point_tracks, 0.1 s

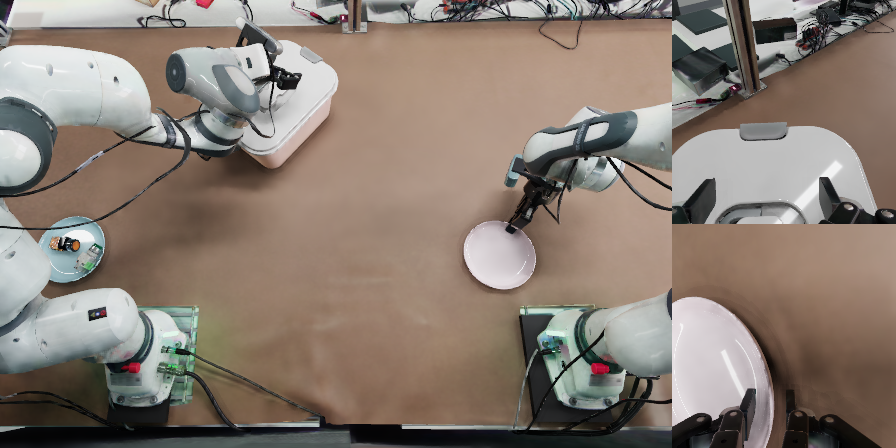R 473 4 1073, -21 67 72, 46 -58 67, 26. L -124 -397 1025, 50 -34 80, 76 62 -21, 81. Camera 1051, -2 -32 -95
0: (538.8, 193.1, 0.987)
1: (511.6, 230.6, 1.058)
2: (514.4, 220.5, 1.089)
10: (256.5, 70.1, 0.930)
11: (302.2, 79.3, 1.015)
12: (273.2, 57.9, 1.036)

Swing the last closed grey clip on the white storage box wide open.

0: (538.8, 193.1, 0.987)
1: (511.5, 230.6, 1.058)
2: (514.4, 220.5, 1.089)
10: (262.6, 65.0, 0.953)
11: (307.9, 71.0, 1.033)
12: (278.7, 50.9, 1.055)
